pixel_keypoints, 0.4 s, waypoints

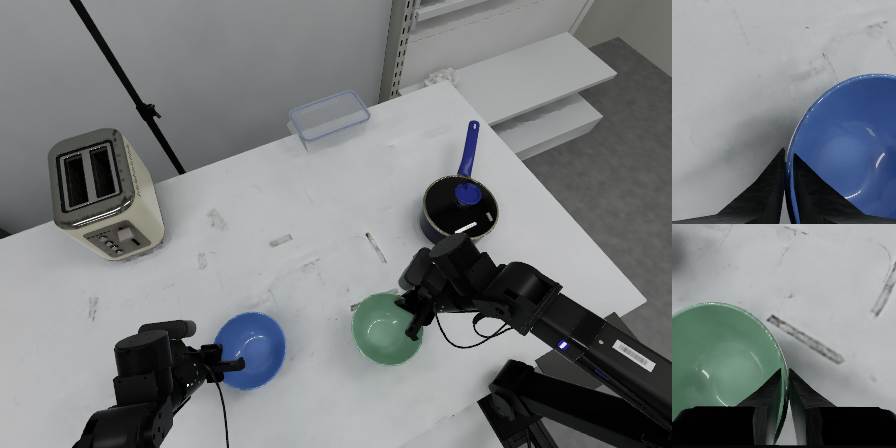R 124 148 688, -55 28 79, 55 -59 59, 6. L -211 224 647, 19 -8 98, 97 -14 -20, 6. Camera 763, 0 -47 -88

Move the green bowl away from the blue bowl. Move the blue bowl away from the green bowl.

R645582546592587555598581547 L294834445345757459335761455
